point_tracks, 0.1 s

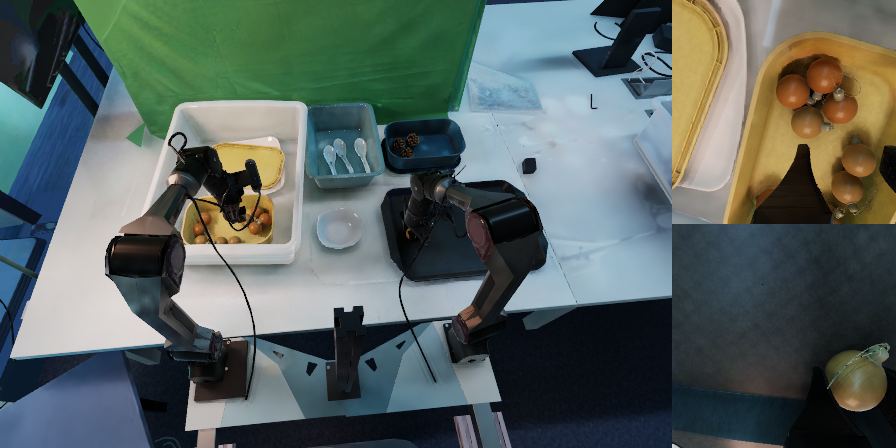R 210 26 990, 1 53 85, 27 82 -51, 36. L -249 -38 923, 13 41 90, 33 84 -43, 51. Camera 893, -1 -51 -86
0: (419.5, 208.9, 0.888)
1: (407.7, 225.0, 1.004)
2: (415.2, 241.6, 0.976)
10: (220.6, 186.0, 0.814)
11: (243.0, 221.0, 0.907)
12: (237.3, 198.5, 0.938)

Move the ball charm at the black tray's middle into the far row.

0: (422.7, 205.2, 0.874)
1: (411.1, 223.3, 0.988)
2: (417.5, 237.3, 0.964)
10: (221.0, 187.2, 0.846)
11: (238.1, 222.2, 0.939)
12: (238.7, 198.6, 0.970)
